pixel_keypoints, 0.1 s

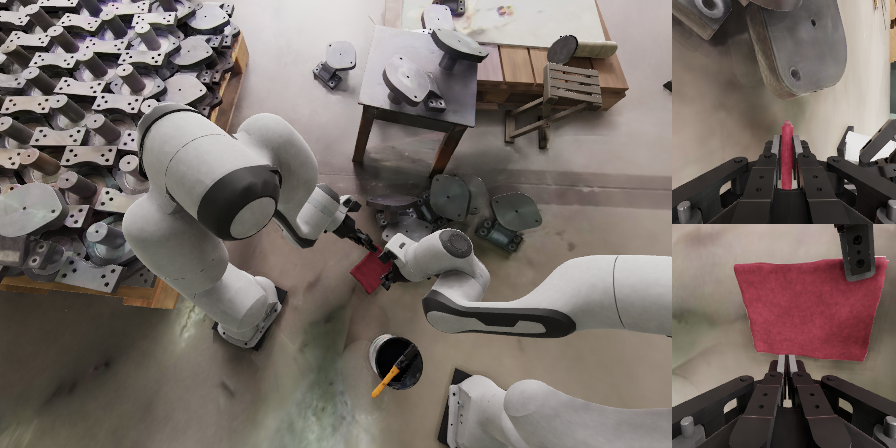R 156 170 850, -29 40 87, 65 -58 48, 1. L 119 79 907, 75 57 34, 39 4 -92, 9. Camera 960, 0 -34 -94

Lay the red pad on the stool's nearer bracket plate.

R569566500548582503550579497 L509506492536537497533536487
